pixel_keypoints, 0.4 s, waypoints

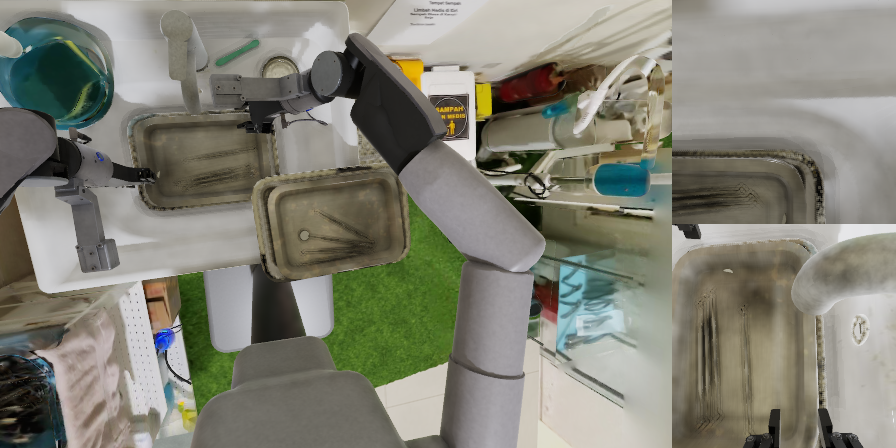R -183 -212 683, -74 2 68, -11 -99 -9, 28. L -373 -80 659, -8 1 100, -99 12 -8, 29. Camera 738, 22 16 -96

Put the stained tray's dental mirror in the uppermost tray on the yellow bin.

R517346397478391437475347436 L268423500290439500320435501
